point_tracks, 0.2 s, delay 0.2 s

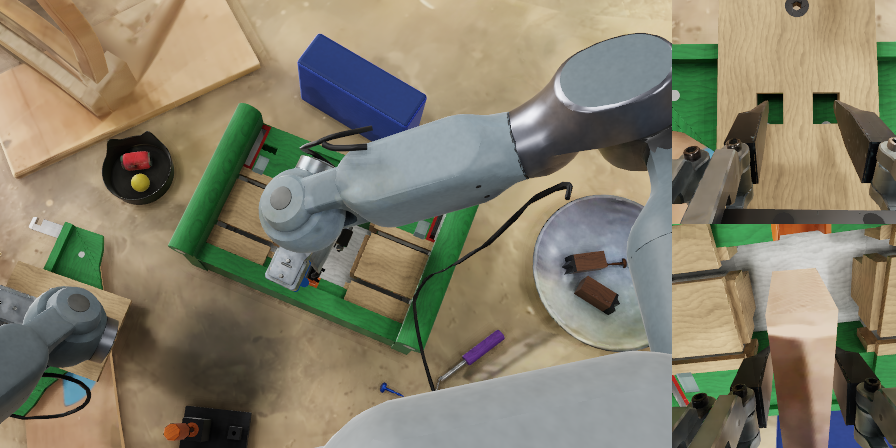R -14 12 1073, 8 8 99, -90 -42 11, 34. L -464 149 1107, -45 8 89, 33 -91 25, 43. Camera 1221, 0 -27 -96
0: (319.0, 225.6, 0.954)
1: (342.7, 239.1, 1.070)
2: (311.4, 224.5, 1.076)
10: (53.1, 320.0, 1.001)
11: (55.0, 298.4, 1.115)
12: (38.1, 335.6, 1.099)

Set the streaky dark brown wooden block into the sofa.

0: (305.3, 245.7, 0.987)
1: (326.7, 254.3, 1.104)
2: (302.3, 244.2, 1.109)
10: (53.1, 320.2, 1.001)
11: (55.0, 298.4, 1.115)
12: (37.8, 336.0, 1.099)
